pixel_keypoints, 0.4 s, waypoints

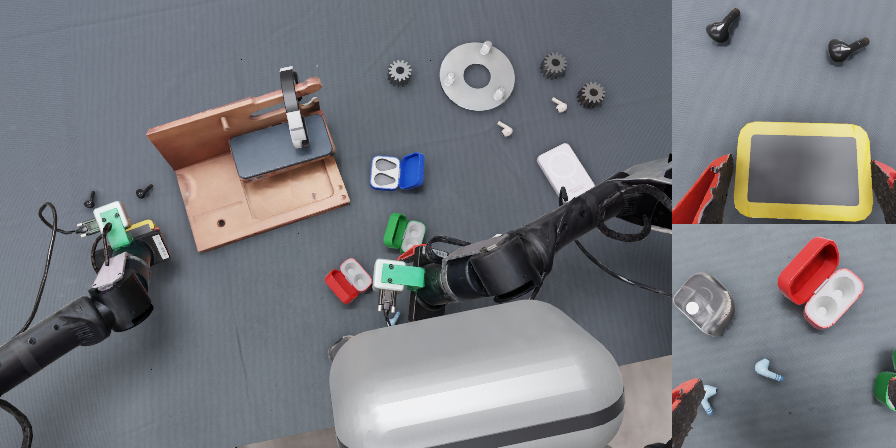R 96 107 924, -45 22 87, 11 -95 30, 98. L -335 27 1017, -22 -34 92, 93 -35 10, 70. Camera 1024, 0 -25 -97

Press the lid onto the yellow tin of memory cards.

R611590500560665499566547501 L296568503318517501286534504
